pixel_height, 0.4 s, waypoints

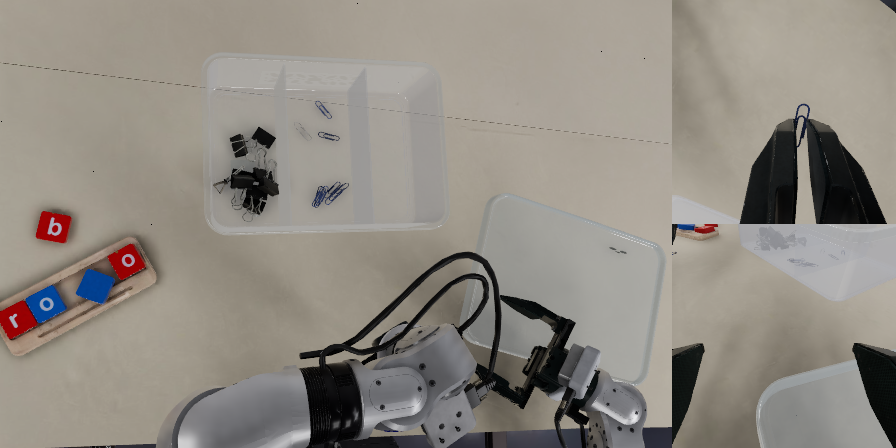R 355 645 -51, -84 20 51, 52 -1 85, 82. L 217 624 -80, 11 98 -17, -87 1 -50, 7. Camera 700, 25 96 11, 97 -25 0

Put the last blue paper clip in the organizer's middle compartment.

R492332056 L376322088492426487493
